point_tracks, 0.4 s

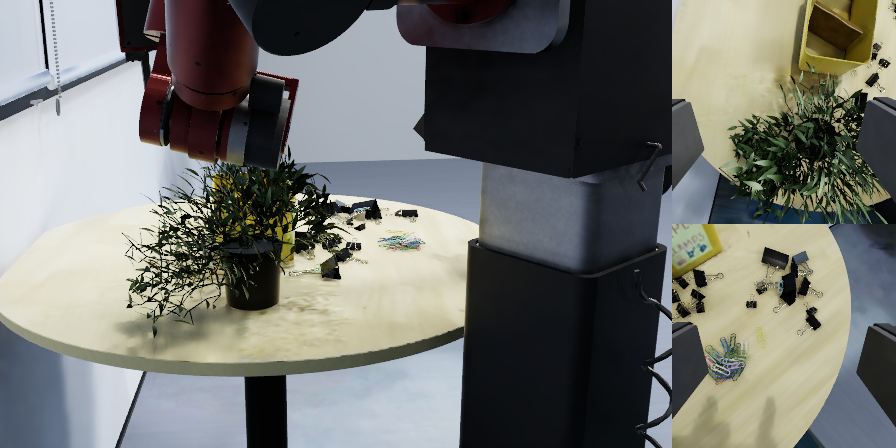R 167 -168 1368, -47 65 60, 56 -31 77, 78. L -194 -179 1055, -8 76 65, 96 -13 26, 78. Camera 411, 0 -96 -28
0: (479.0, 67.1, 1.296)
1: (423.1, 128.9, 1.331)
2: (450.9, 116.3, 1.405)
10: (179.5, -4.5, 0.977)
11: (221.7, 80.5, 1.068)
12: (144.7, 86.9, 1.042)

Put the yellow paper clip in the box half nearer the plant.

0: (443.7, 38.6, 1.286)
1: (393.3, 106.4, 1.306)
2: (421.4, 99.8, 1.385)
10: (245.4, -15.1, 1.027)
11: (282.7, 59.7, 1.126)
12: (210.1, 61.1, 1.114)
